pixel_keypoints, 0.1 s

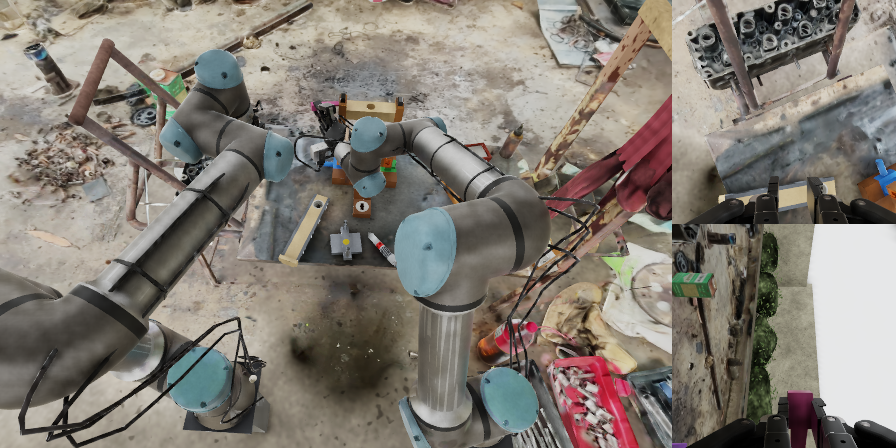R -50 -328 1074, -44 -76 48, 2 -54 -84, 21. L -206 -154 937, -1 36 93, 44 -84 33, 27. Camera 1015, 2 -54 -84

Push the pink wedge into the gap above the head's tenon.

R499369497483331490482323507 L406365500421398499414416501
